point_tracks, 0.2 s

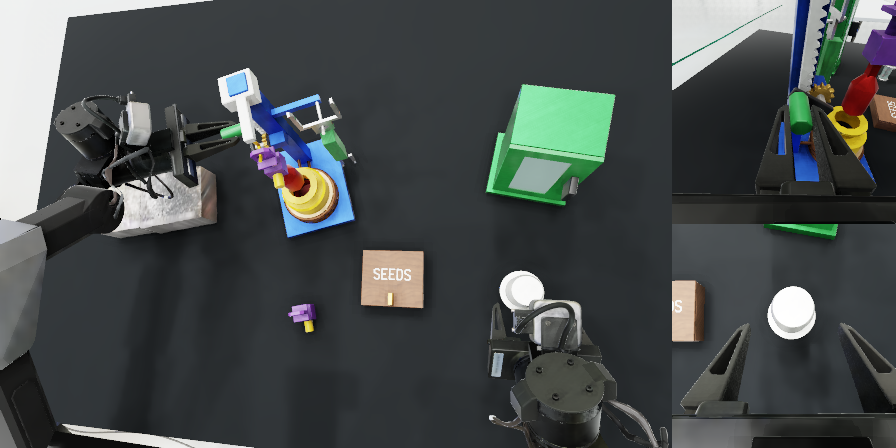R 237 108 541, 20 -57 79, 97 0 -24, 71. L -150 -128 632, 97 -24 -9, 21 94 -26, 16. Camera 703, -23 -18 -96
0: (549.1, 400.8, 0.446)
1: (491.4, 311.1, 0.552)
2: (571.8, 314.8, 0.531)
10: (151.5, 155.4, 0.642)
11: (232.2, 145.3, 0.627)
12: (228.4, 122.7, 0.637)

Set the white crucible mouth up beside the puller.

0: (549.0, 400.9, 0.446)
1: (491.6, 311.1, 0.552)
2: (571.5, 314.8, 0.531)
10: (144.0, 155.1, 0.625)
11: (226.2, 142.0, 0.610)
12: (222.7, 122.6, 0.616)
